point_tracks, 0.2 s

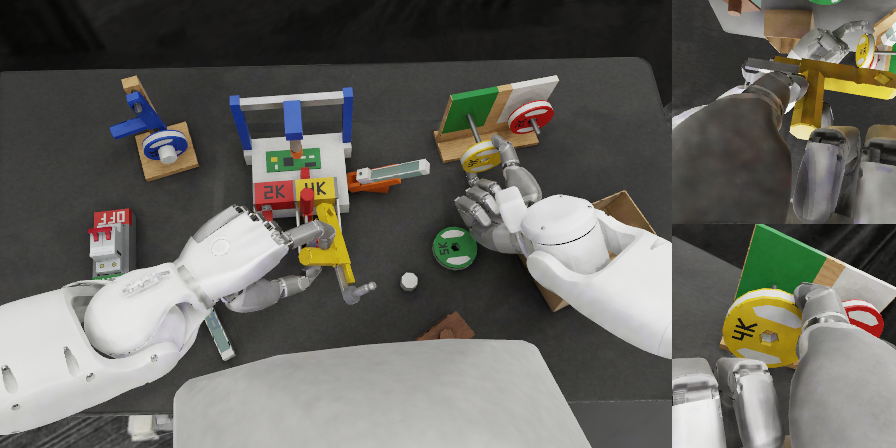R 217 -100 843, -38 -86 34, 32 -46 -83, 65, tips -47 -56 203, -46 -135 201, -16 -72 106, 1 -77 95, 21 -84 84. L -19 40 677, 69 4 72, 28 -94 -21, 17, tips -42 82 195, -41 109 195, -17 71 106, 1 78 96, 18 81 87. Camera 840, 0 -37 -93
0: (519.2, 226.7, 0.803)
1: (465.7, 172.8, 0.878)
2: (496.2, 140.9, 0.808)
3: (-0.047, -0.056, 0.203)
4: (-0.046, -0.135, 0.201)
5: (-0.016, -0.072, 0.106)
6: (0.001, -0.077, 0.095)
7: (0.021, -0.084, 0.084)
10: (239.1, 257.5, 0.590)
11: (324.2, 242.7, 0.673)
12: (315.8, 271.3, 0.681)
13: (-0.042, 0.082, 0.195)
14: (-0.041, 0.109, 0.195)
15: (-0.017, 0.071, 0.106)
16: (0.001, 0.078, 0.096)
17: (0.018, 0.081, 0.087)

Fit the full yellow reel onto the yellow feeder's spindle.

0: (520.7, 228.2, 0.782)
1: (467.2, 170.7, 0.852)
2: (491.7, 143.6, 0.790)
3: (-0.047, -0.055, 0.203)
10: (239.1, 257.4, 0.590)
11: (322.2, 249.4, 0.675)
12: (317.7, 264.7, 0.679)
13: (-0.042, 0.081, 0.195)
